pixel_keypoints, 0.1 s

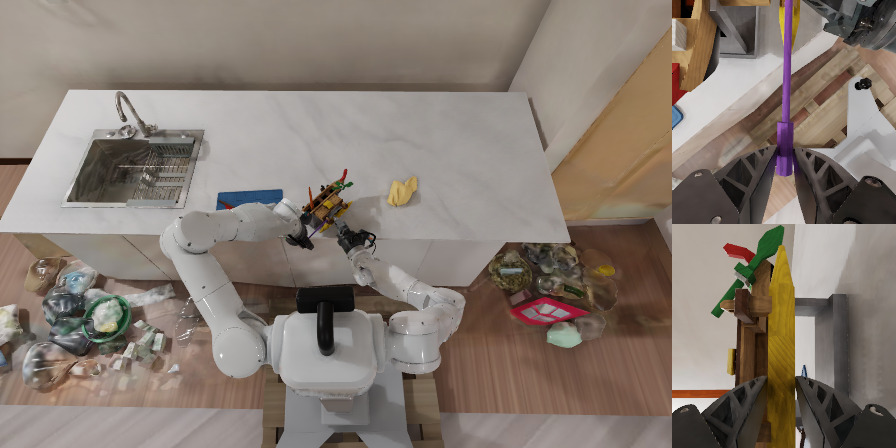R -3 -17 1465, -49 -74 46, 6 50 86, 20. L -125 71 1370, 15 35 92, 74 58 -34, 12. Camera 1351, -2 -48 -88

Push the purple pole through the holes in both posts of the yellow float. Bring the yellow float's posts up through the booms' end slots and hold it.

R515529500499492506499496494 L460510503470529504466524501
